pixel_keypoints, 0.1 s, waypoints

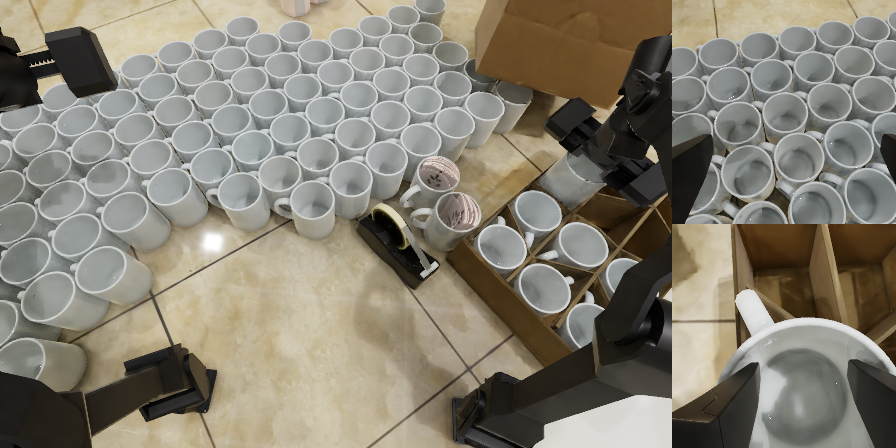R 437 -103 583, 40 10 91, 57 75 -34, 48. L -351 -170 413, -26 -34 90, 94 -31 15, 86. Camera 642, 1 -42 -91

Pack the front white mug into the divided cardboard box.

R769388535725390537772449520 L146286502257276501164308501
